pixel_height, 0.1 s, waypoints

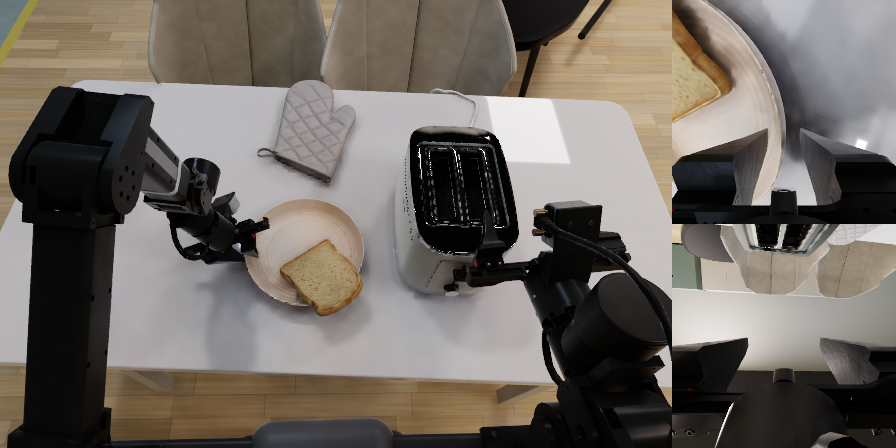R 234 447 273, -8 19 98, -99 5 -9, 80. L -151 764 372, 39 92 3, -91 39 -14, 30. Camera 791, 2 86 50, 100 -2 0

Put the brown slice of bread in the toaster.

R500214333496490482494 L251253033502500496501
